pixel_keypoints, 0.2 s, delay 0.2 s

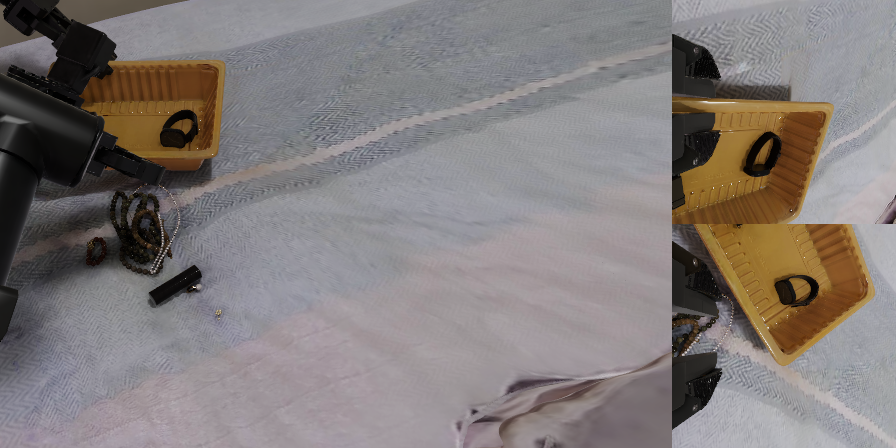R -266 -79 990, 31 13 94, 86 38 -33, 34. L -373 -258 1180, 71 56 42, 5 55 -84, 14. Camera 818, 0 -67 -75

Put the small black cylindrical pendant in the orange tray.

R242430479290448480316472478 L207188500271267504273260496
